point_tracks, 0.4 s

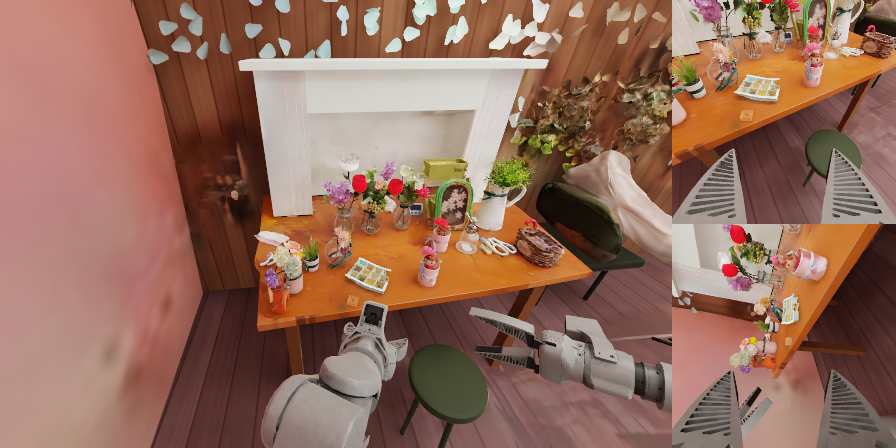R 322 245 615, -75 -5 66, 33 83 45, 119. L 94 258 629, 25 17 95, 94 18 -28, 119. Base. Camera 681, 0 -84 -54
0: (544.2, 351.2, 0.537)
1: (474.7, 311.0, 0.584)
2: (480.6, 351.1, 0.646)
10: (369.6, 349.1, 0.515)
11: (407.0, 344.3, 0.610)
12: (348.0, 326.5, 0.649)
base: (0.000, 0.000, 0.000)

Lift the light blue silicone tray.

0: (544.3, 351.2, 0.537)
1: (474.7, 311.0, 0.584)
2: (480.6, 351.2, 0.646)
10: (369.7, 349.1, 0.515)
11: (407.1, 344.3, 0.610)
12: (348.2, 326.5, 0.649)
base: (0.018, 0.008, -0.012)
